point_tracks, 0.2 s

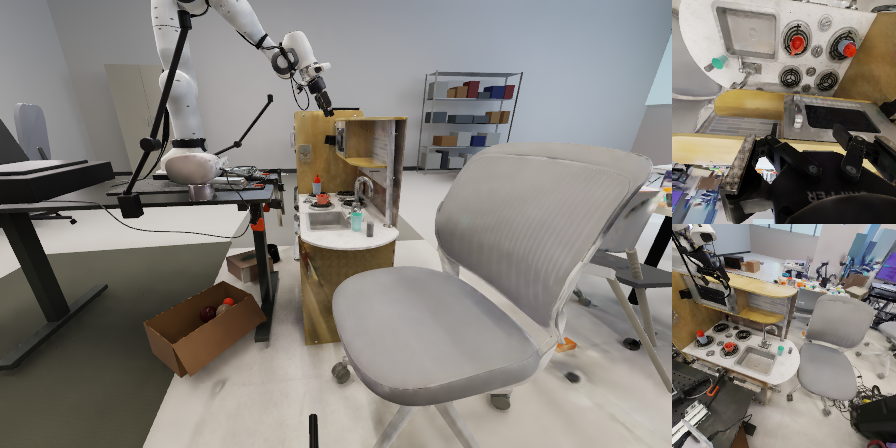R -28 -483 1211, 40 82 42, -24 -34 91, 88. Camera 468, 0 -94 -35
0: (318.4, 89.7, 1.162)
1: (332.5, 116.7, 1.162)
2: (327.2, 117.2, 1.260)

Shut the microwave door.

done
